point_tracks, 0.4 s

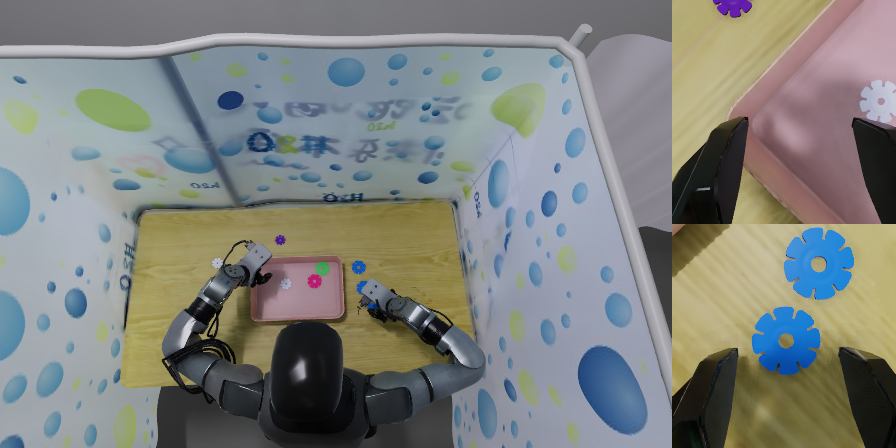R 113 221 1095, -34 8 94, 64 -71 29, 50. L -203 125 1092, 35 -4 94, 70 67 -23, 51. Camera 1134, 2 -36 -93
0: (397.0, 308.3, 0.982)
1: (368.6, 312.6, 1.085)
2: (383.8, 293.5, 1.105)
10: (238.3, 275.6, 0.980)
11: (271.9, 277.6, 1.084)
12: (255.0, 259.8, 1.100)

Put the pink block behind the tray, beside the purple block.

0: (396.9, 308.5, 0.982)
1: (368.5, 312.7, 1.085)
2: (383.7, 293.6, 1.105)
10: (248.9, 276.9, 0.979)
11: (281.6, 279.9, 1.082)
12: (265.2, 261.2, 1.099)
